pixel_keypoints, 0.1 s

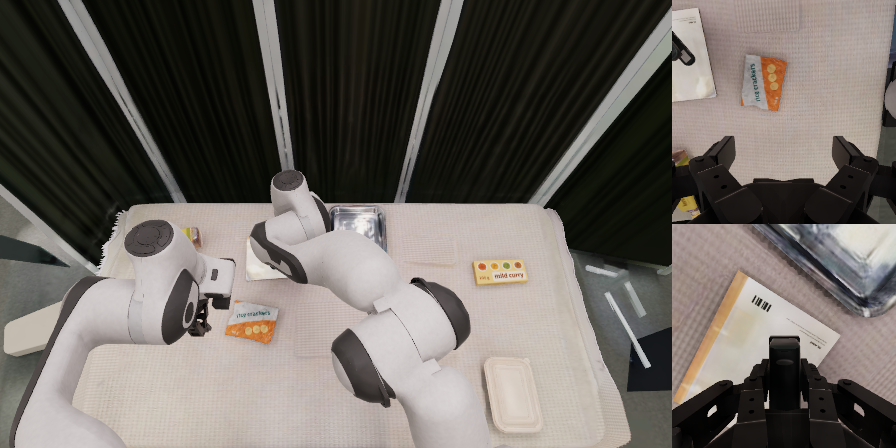R -115 67 1203, -3 50 86, 61 69 -39, 26. L -269 177 891, 0 48 88, -3 88 -48, 85. Camera 1174, 0 -49 -87

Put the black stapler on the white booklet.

R448496528451521523454529531
